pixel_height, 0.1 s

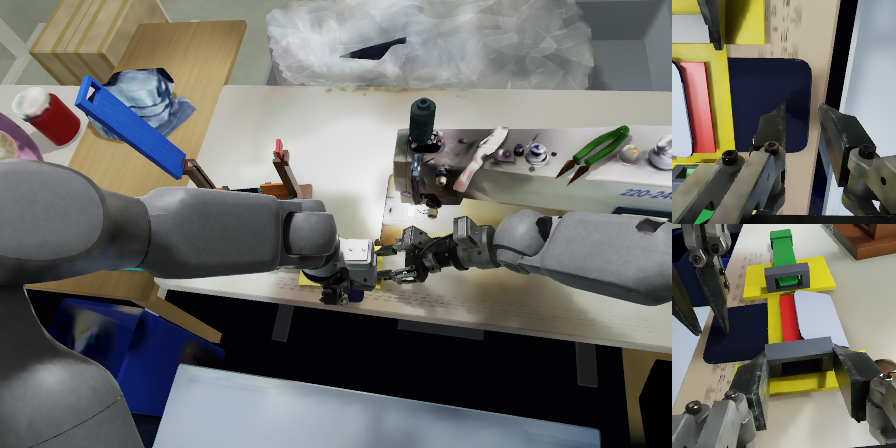R -65 851 334, -88 47 10, 11 0 99, 42. L -120 854 270, 8 100 -1, -11 0 -99, 23. Camera 870, -15 88 45, 99 16 0

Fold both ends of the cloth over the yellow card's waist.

R373265018500500500458 L347297016500500500497
